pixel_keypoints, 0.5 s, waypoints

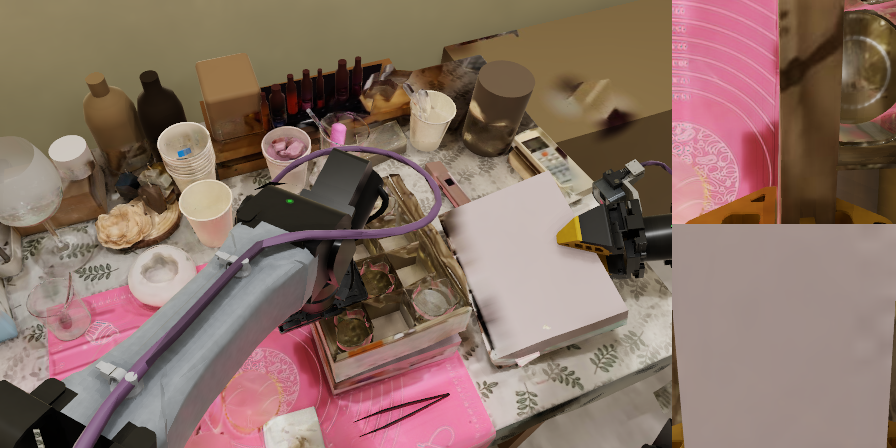R 305 30 734, -92 12 37, 39 47 79, 48. L -29 90 653, -4 32 95, 94 -31 15, 4. Camera 693, 0 -58 -82

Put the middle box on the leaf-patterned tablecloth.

R829527514726533534727546488 L480607550479638539464645538
